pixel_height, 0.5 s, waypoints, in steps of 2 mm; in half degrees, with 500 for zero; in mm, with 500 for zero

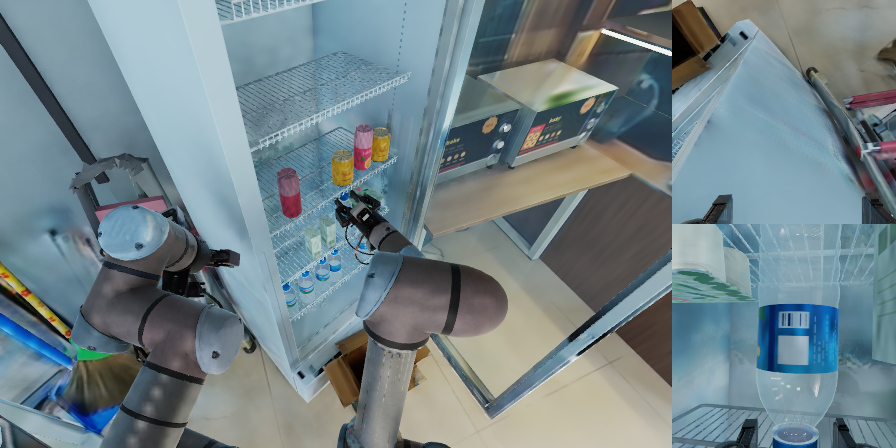R 22 680 749, -55 0 84, -84 1 -55, 54. L -284 594 439, -2 88 48, -100 -2 0, 87. Camera 1666, 0 73 68, 100 1 0

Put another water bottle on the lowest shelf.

R344194500500500500446
